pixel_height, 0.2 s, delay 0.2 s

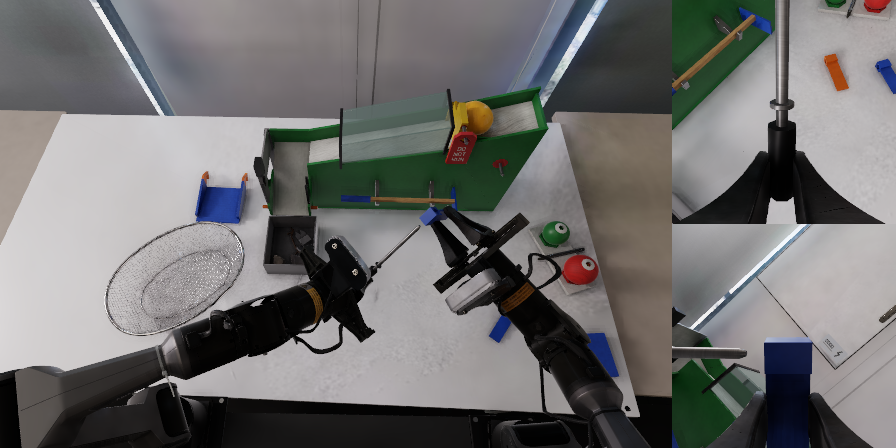R 149 530 277, -62 -13 77, 57 -75 33, 23. L 27 625 218, 59 65 48, 57 9 -82, 14. Camera 875, -2 89 46, 100 2 0

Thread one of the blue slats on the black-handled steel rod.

R442222341500500500489 L362280248500500501486
